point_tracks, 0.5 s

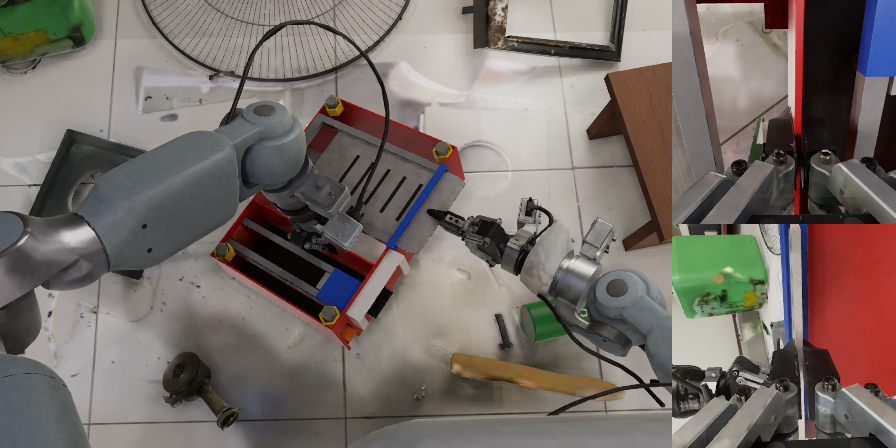R 143 -15 1056, -78 -41 48, 28 46 84, 4. L -1 41 1111, 28 46 84, -56 79 -24, 3. Camera 1183, 0 -30 -96
0: (505.8, 248.5, 0.999)
1: (431.8, 210.3, 1.046)
2: (434.6, 217.9, 1.066)
10: (311.3, 214.2, 1.009)
11: (331.1, 256.6, 1.108)
12: (339.5, 244.7, 1.113)

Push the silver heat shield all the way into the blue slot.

0: (498.2, 244.8, 1.004)
1: (425.1, 207.6, 1.053)
2: (427.4, 214.0, 1.070)
10: (311.4, 214.0, 1.010)
11: (331.8, 255.7, 1.108)
12: (339.1, 245.4, 1.113)
